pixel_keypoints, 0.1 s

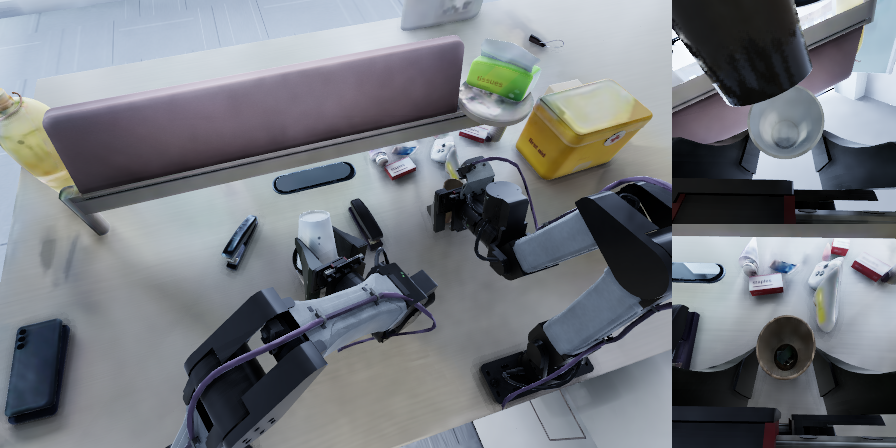R 252 -46 855, -30 -55 78, 95 -27 17, 77. L -34 28 656, -64 -53 56, -76 31 -57, 66. Camera 747, 0 -52 -85

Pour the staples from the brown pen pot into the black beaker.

R641514500593477501627462499 L520544467456516507494492493
